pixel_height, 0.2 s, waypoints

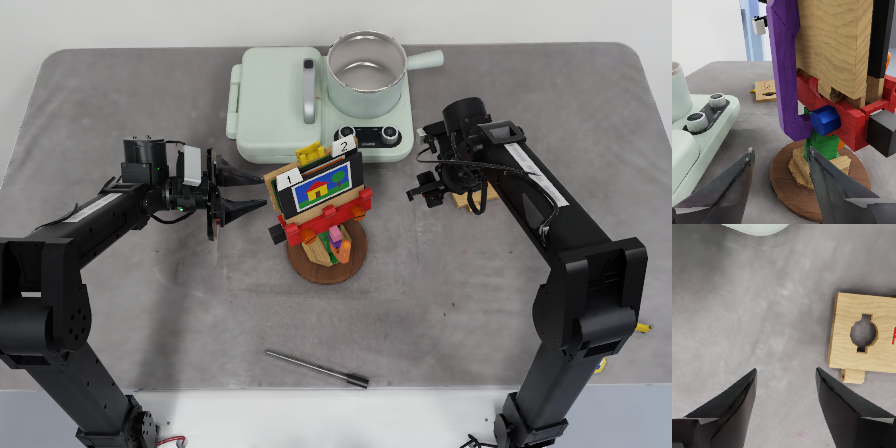R 197 788 428, -9 97 22, 93 1 36, 42. L -130 732 397, 98 17 12, 12 -1 -99, 36. Camera 873, 0 91 42, 100 0 0

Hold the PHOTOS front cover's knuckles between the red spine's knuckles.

R465191072483506494501 L258192142500500500501
